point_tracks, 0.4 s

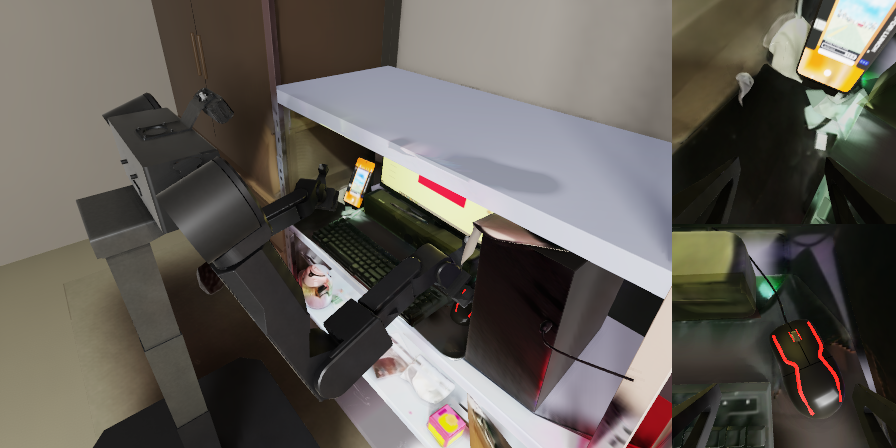R 300 152 964, 54 42 73, 55 48 -69, 100. L -33 -68 1307, 27 21 94, 94 13 -30, 65. Camera 751, 0 -83 -56
0: (440.2, 269.3, 0.877)
1: (439.3, 271.9, 1.006)
2: (476.3, 300.2, 0.923)
10: (314.8, 193.7, 1.195)
11: (338.3, 205.3, 1.295)
12: (314.5, 202.4, 1.320)

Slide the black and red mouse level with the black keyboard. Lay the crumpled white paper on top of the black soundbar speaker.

0: (449.5, 275.0, 0.890)
1: (449.1, 279.7, 1.016)
2: (486.4, 306.5, 0.929)
10: (327.9, 188.0, 1.256)
11: (335.6, 192.0, 1.378)
12: (317.1, 192.8, 1.373)
